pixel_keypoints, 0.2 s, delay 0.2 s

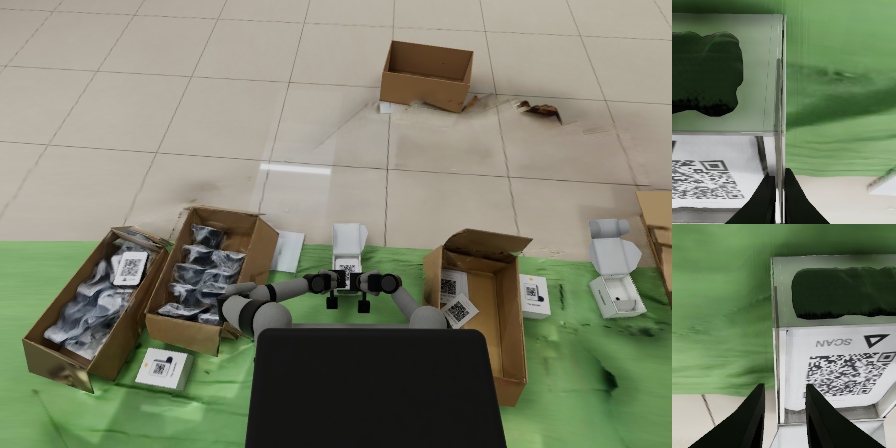R 97 221 1361, -4 14 99, -100 -2 -4, 22. L -12 212 1405, 3 7 100, -100 1 3, 4. Camera 1408, -1 -49 -87

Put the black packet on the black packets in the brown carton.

R529589509532587509519586509 L496584500495580500499580500
